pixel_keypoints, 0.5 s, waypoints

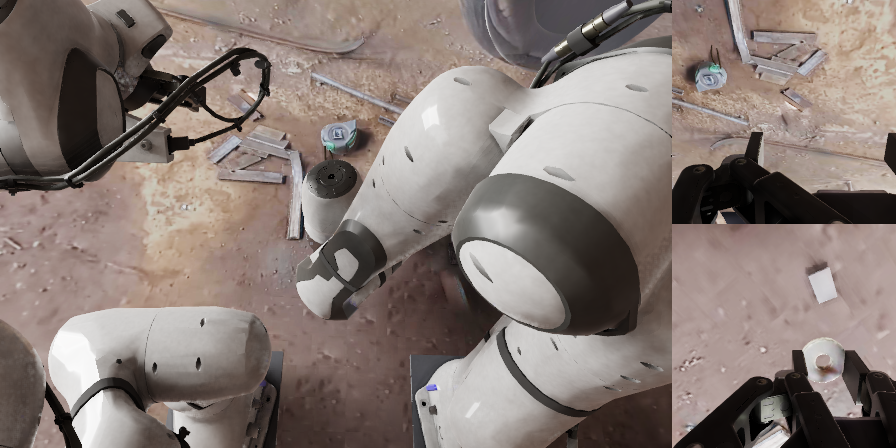R -6 91 940, 0 45 89, -66 67 -34, 34. L -247 -173 684, 4 -2 100, -100 -5 4, 89. Camera 969, -2 -46 -89

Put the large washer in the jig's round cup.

R499536489504568484497578496
